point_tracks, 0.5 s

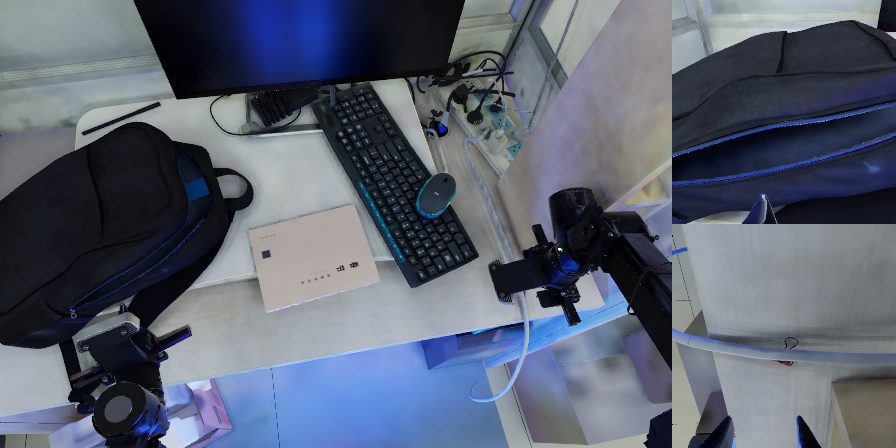R 360 109 765, 8 41 91, -15 -90 42, 31. L -326 136 664, -43 -74 52, 90 -39 20, 0. Camera 807, 1 -44 -90
0: (566.0, 263.2, 0.656)
1: (543.6, 299.3, 0.754)
2: (533.7, 271.9, 0.776)
10: (139.9, 384.4, 0.602)
11: (131.3, 309.1, 0.666)
12: (118.4, 314.6, 0.662)

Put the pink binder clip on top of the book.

0: (565.5, 261.3, 0.662)
1: (544.7, 298.1, 0.759)
2: (534.3, 271.4, 0.781)
10: (139.9, 384.3, 0.602)
11: (131.3, 309.1, 0.666)
12: (118.4, 314.7, 0.662)
